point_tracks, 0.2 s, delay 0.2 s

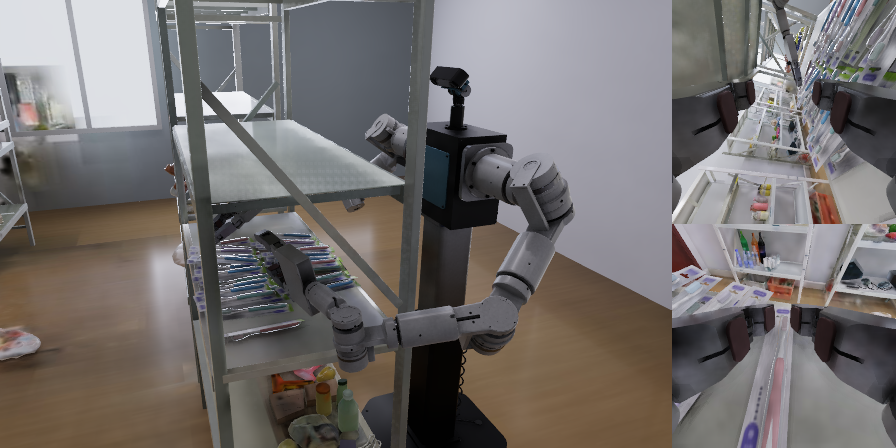R -494 64 1879, -72 66 -23, -52 -29 81, 34. L -196 80 1413, -49 -27 83, 21 89 41, 99. Camera 733, 0 -94 -34
0: (229.3, 220.1, 1.906)
1: (207.1, 243.3, 1.857)
2: (202.7, 238.8, 1.901)
10: (284.1, 266.6, 1.314)
11: (272.5, 270.2, 1.438)
12: (261.4, 233.8, 1.389)

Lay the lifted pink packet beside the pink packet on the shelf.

0: (229.3, 220.9, 1.910)
1: (207.1, 243.9, 1.861)
2: (202.8, 239.6, 1.903)
10: (284.1, 266.6, 1.314)
11: (272.5, 270.3, 1.438)
12: (261.4, 233.8, 1.389)
